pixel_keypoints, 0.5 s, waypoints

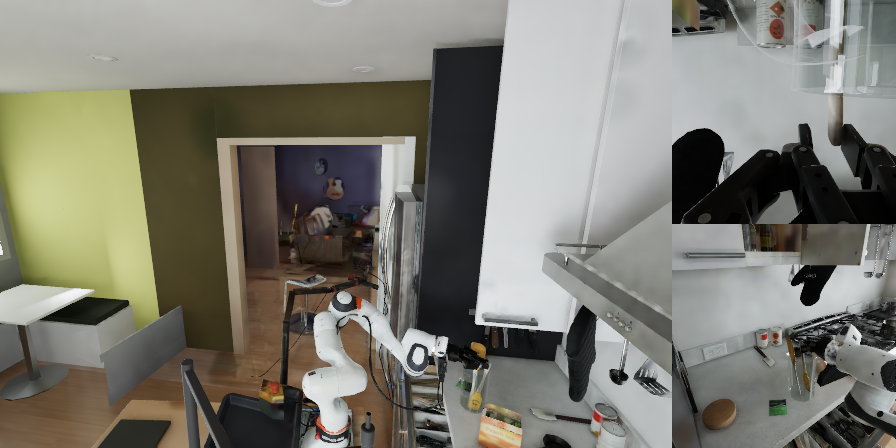R 626 587 1374, 93 26 -26, 32 -21 92, 29. Camera 1117, 0 -97 -22

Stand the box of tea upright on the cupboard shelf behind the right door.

R605683497633710489632695503
